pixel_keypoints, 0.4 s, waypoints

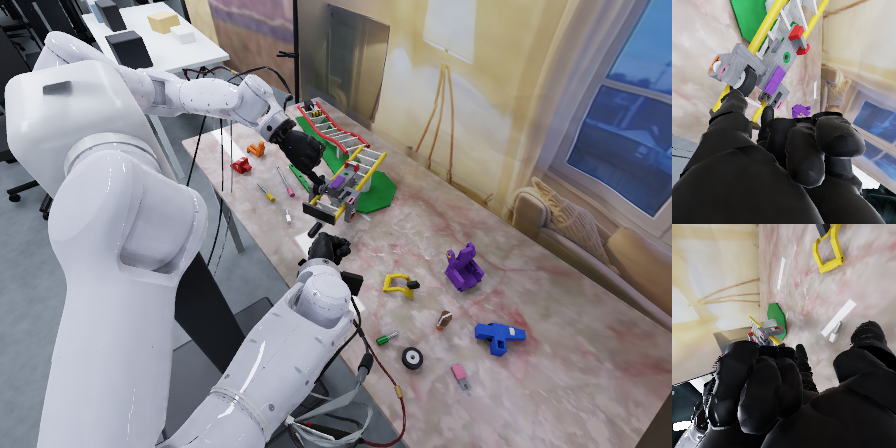R 13 92 733, 41 43 81, 15 84 -52, 61, tips -34 -113 184, -30 -191 189, -18 -134 104, -4 -136 98, 14 -135 95. L -56 -131 850, 5 58 81, 86 38 -33, 28, tips 8 134 195, 10 173 183, 1 131 108, 14 131 99, 30 132 94. Camera 773, 0 -66 -75

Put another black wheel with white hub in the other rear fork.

R523626464542622465552680444t500500500i500500500l500500500 L474374500488432498471422501t500500500i500500500
